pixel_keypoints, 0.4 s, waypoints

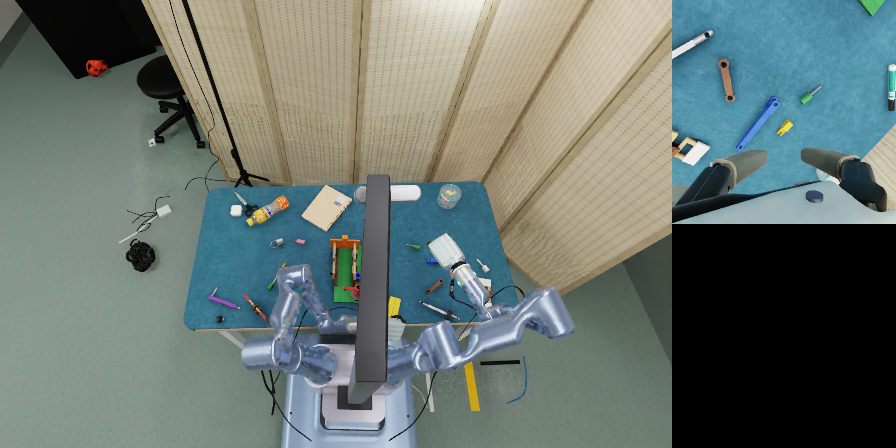R 357 104 1239, 5 18 98, -56 -81 18, 27, tips -6 71 133, -4 122 141, -12 86 85, -30 86 81, -49 91 78. L 208 394 1343, 16 7 99, 95 25 -17, 30, tips -8 68 135, -6 122 142, 5 86 85, 23 87 81, 41 93 78. Camera 1403, -1 -49 -87

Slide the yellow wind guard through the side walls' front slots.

R608538500605554499595533501t500501500i500499500r500500500l500500500 L553662521561655519545648520m500500500
